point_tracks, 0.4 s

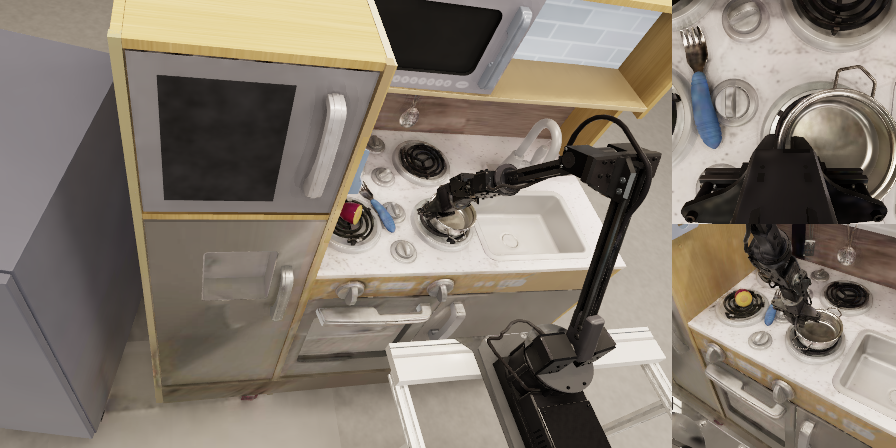R 190 -21 995, -32 22 92, 93 -10 35, 10. Camera 767, 22 -59 -78
0: (467.8, 196.9, 0.885)
1: (426.7, 214.1, 0.990)
2: (440.3, 212.6, 1.001)

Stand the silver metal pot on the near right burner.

0: (466.0, 196.2, 0.884)
1: (427.2, 213.8, 0.991)
2: (436.0, 212.8, 0.998)
